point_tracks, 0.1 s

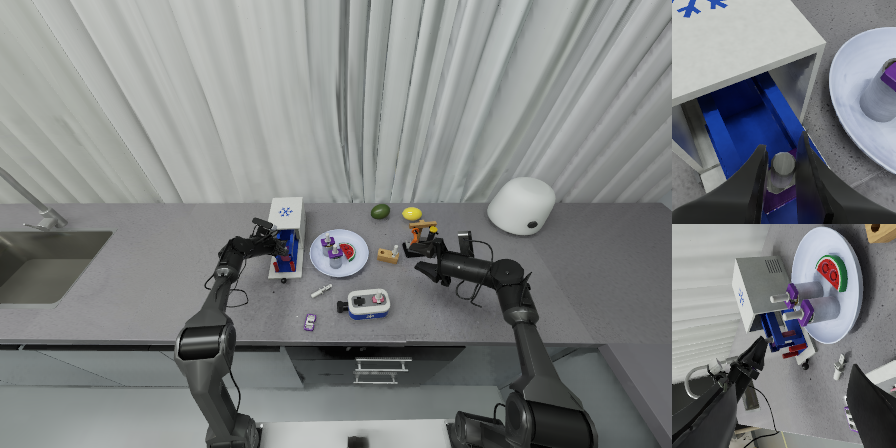R 220 89 713, -70 -11 71, 33 83 45, 60. L -191 68 910, 37 -3 93, 88 33 -34, 16. Camera 822, -2 -68 -73
0: (463.3, 266.8, 0.628)
1: (414.4, 245.3, 0.695)
2: (420.0, 268.1, 0.732)
10: (258.7, 247.5, 0.799)
11: (285.2, 245.5, 0.904)
12: (276.8, 241.8, 0.916)

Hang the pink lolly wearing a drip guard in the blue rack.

0: (463.3, 266.8, 0.629)
1: (414.4, 245.2, 0.695)
2: (420.1, 268.1, 0.732)
10: (258.7, 247.5, 0.799)
11: (286.8, 246.2, 0.902)
12: (275.2, 241.0, 0.919)
